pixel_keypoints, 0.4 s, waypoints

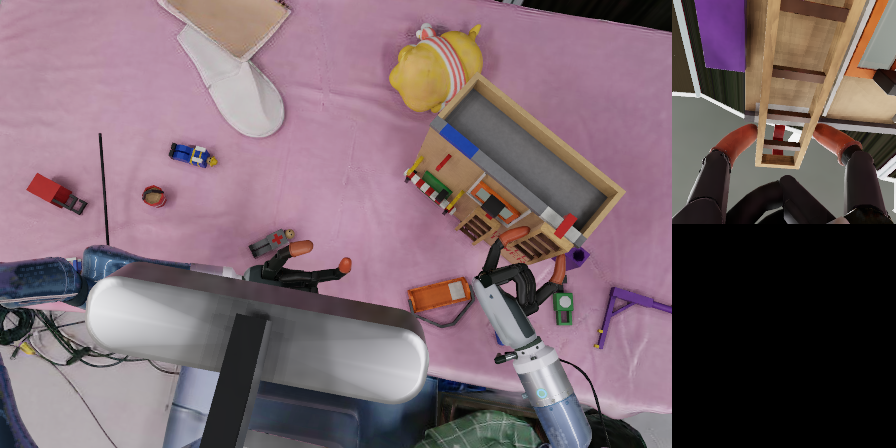R 279 29 835, 58 -80 -12, -76 -59 27, 46, tips 29 98 122, 23 136 141, 4 69 73, -14 77 67, -32 79 67. L -14 45 858, 67 -52 -53, 73 35 58, 59, tips -17 84 129, -3 136 152, 7 71 81, 25 77 72, 45 80 77. Camera 1111, 0 -18 -98

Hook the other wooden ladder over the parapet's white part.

R653630505713534512700521497t500500500i500500500l500500500 L437606500512562502466533498t500500500i500500500r500500500
